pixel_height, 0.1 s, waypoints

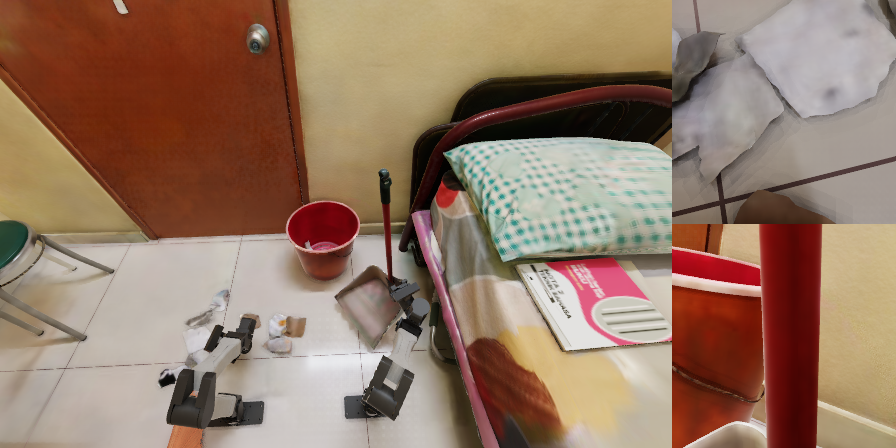R 214 974 497, -43 -3 90, 89 -21 41, 17. L -440 1191 274, -73 68 11, 19 5 98, 34. Camera 1209, 0 78 63, 100 0 0

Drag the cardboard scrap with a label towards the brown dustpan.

R386284226496512505483 L241349010502493490501
